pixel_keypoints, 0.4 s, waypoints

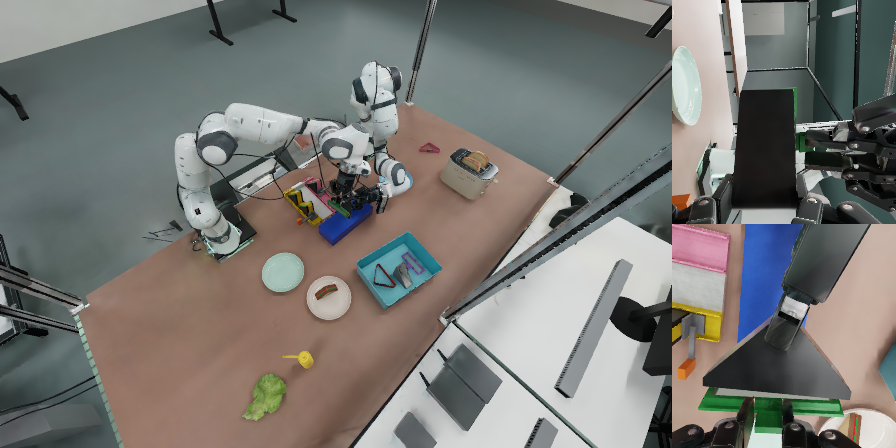R 16 -100 1190, -21 71 68, 77 54 -33, 21. L 55 -101 1258, -88 33 -35, 8 -62 -78, 44. Camera 1204, 0 -55 -83

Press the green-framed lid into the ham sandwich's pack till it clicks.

R510435499502465497506470503 L532458500512465512511471487
